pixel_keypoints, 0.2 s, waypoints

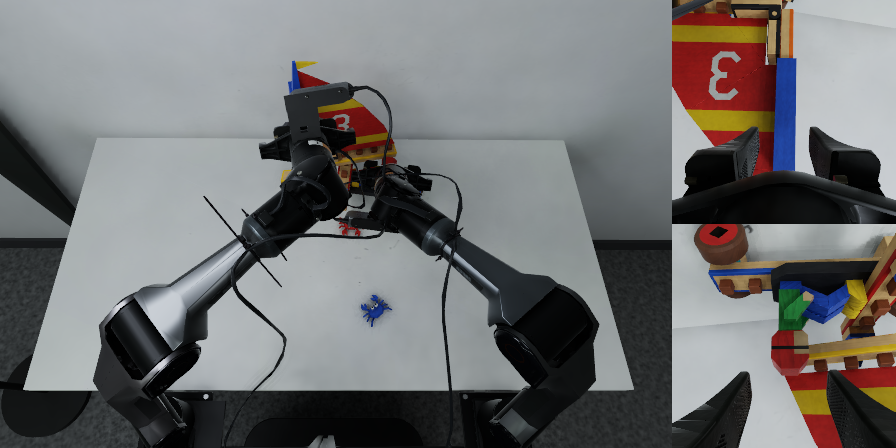R 106 -102 828, 9 -33 94, -99 -13 5, 52. L -54 -160 692, -16 -52 84, -98 18 -8, 44. Camera 884, 1 -42 -91

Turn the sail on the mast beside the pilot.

R556444513570425512538420511 L476392516447353510486344512
